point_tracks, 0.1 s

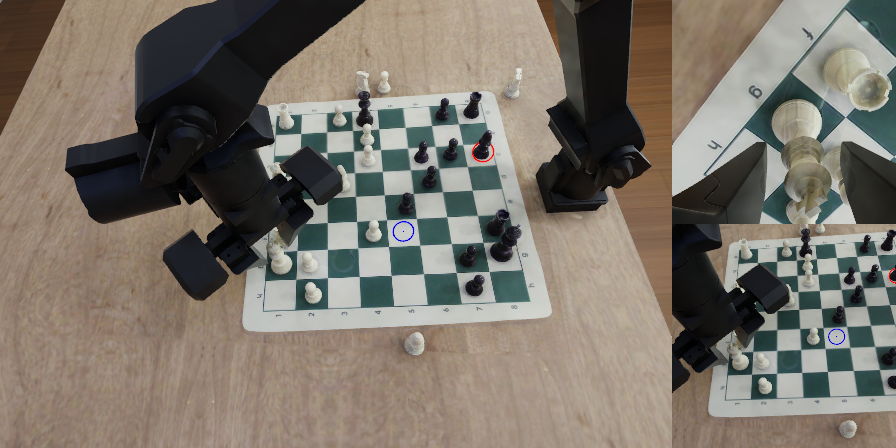R -72 29 479, 11 47 88, 75 -61 24, 30. Camera 475, -7 -48 -88
0: (242.0, 193.3, 0.373)
1: (256.9, 262.5, 0.473)
2: (290.8, 235.5, 0.484)

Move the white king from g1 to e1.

0: (244.0, 196.7, 0.379)
1: (265.7, 258.7, 0.480)
2: (284.8, 243.4, 0.487)
